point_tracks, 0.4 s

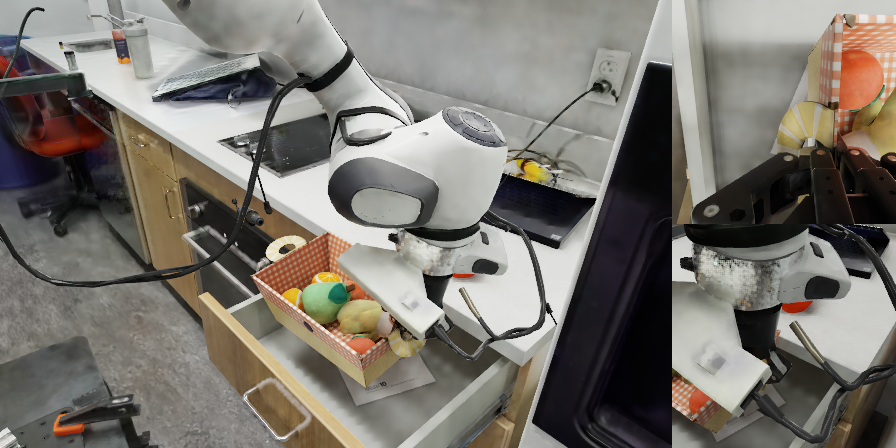R 92 159 700, -13 74 66, -66 -56 50, 6. Camera 695, 0 -86 -51
0: (419.4, 277.9, 0.621)
1: (406.3, 339.6, 0.693)
2: (393.0, 327.4, 0.706)

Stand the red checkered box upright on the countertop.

0: (385.2, 184.9, 0.587)
1: (370.3, 258.9, 0.660)
2: (360.3, 250.0, 0.670)
